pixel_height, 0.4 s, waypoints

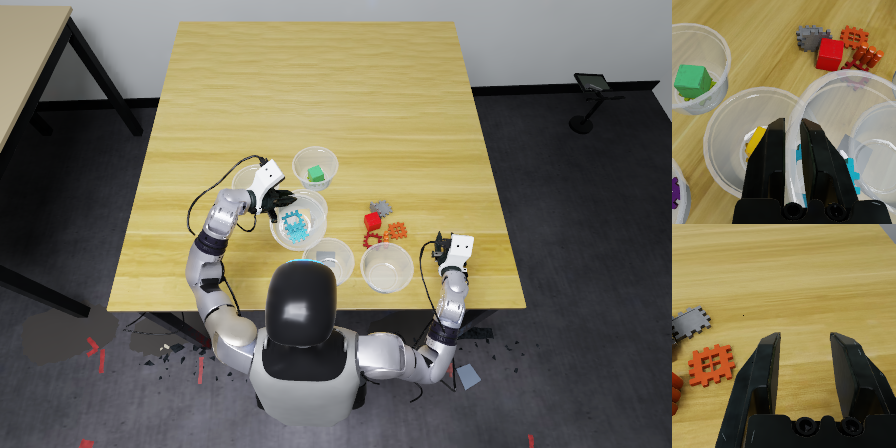R 303 896 436, 10 27 96, 99 1 -10, 29. L -98 808 497, 71 56 42, 51 0 -86, 9. Camera 1028, 1 89 46, 100 -1 0

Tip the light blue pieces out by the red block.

R446235132500500500501 L328172235543491537495
